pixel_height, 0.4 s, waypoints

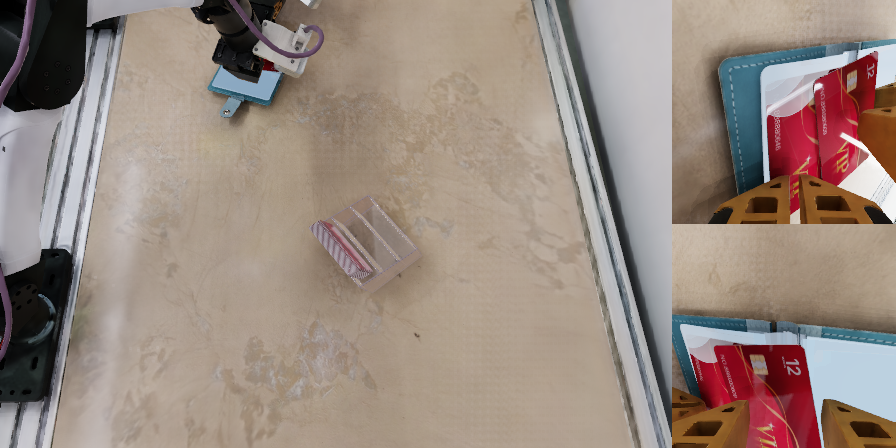R -119 724 650, 13 95 29, -31 32 -90, 33. L -122 730 724, -18 73 -66, -20 -68 -70, 0. Camera 753, 1 90 44, 100 -1 0

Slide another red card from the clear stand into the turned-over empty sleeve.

R257052031506498498501 L259029020502501500500
